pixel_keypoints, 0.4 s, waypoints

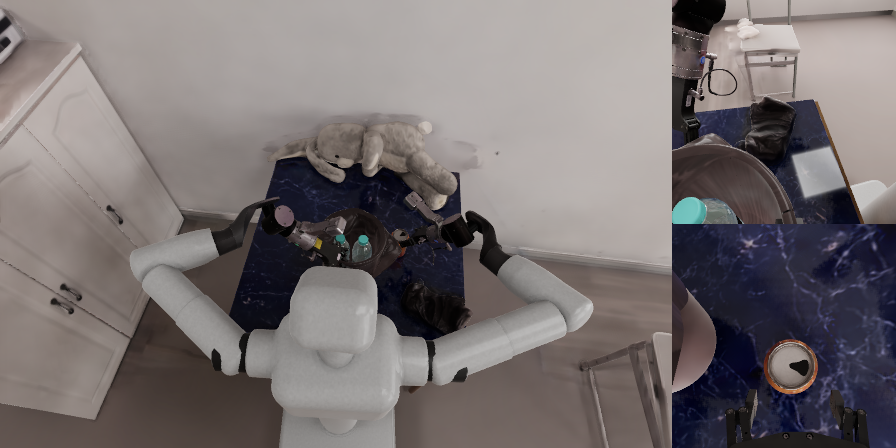R 254 44 1282, -35 9 93, 77 -54 34, 70. L 31 120 1110, 74 51 43, -25 81 -53, 11. Camera 1263, -1 -54 -84

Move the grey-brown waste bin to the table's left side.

R594516500563531499584507501 L480528493510562496512554491
